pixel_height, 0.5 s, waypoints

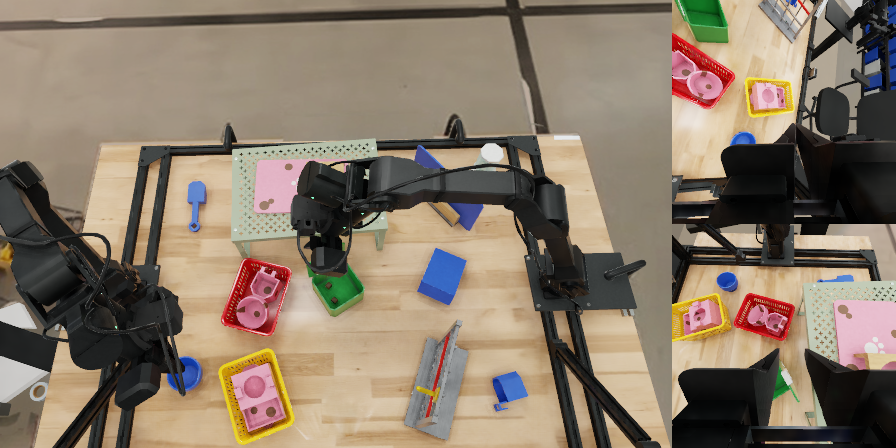R -62 817 355, -55 84 -2, -4 0 100, 28. L -263 773 114, 50 80 -32, 22 -47 -85, 0. Camera 1020, -1 90 43, 100 2 0

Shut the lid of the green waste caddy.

R316235196500500499489 L177368247500500500500
